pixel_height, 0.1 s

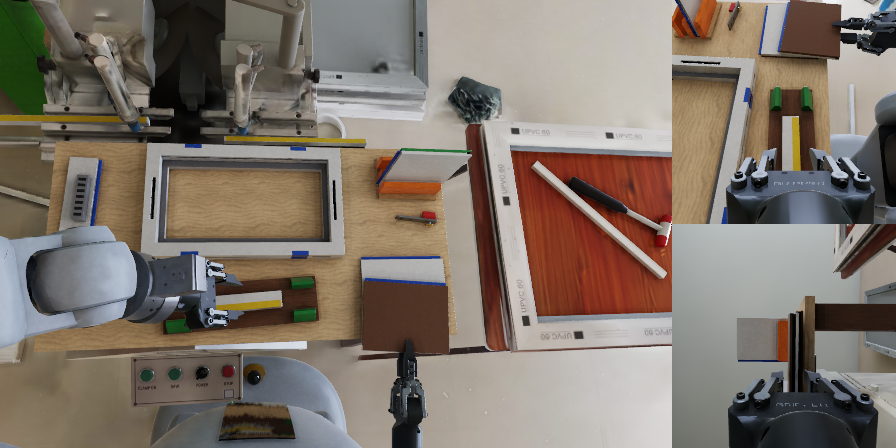R 259 854 35, 4 0 100, 0 100 0, 26. L -22 789 102, 50 86 6, 11 0 -99, 41. Camera 1068, 15 95 27, 99 -16 0

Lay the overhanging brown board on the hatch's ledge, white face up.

R407343215500500500497 L239299279500500500501
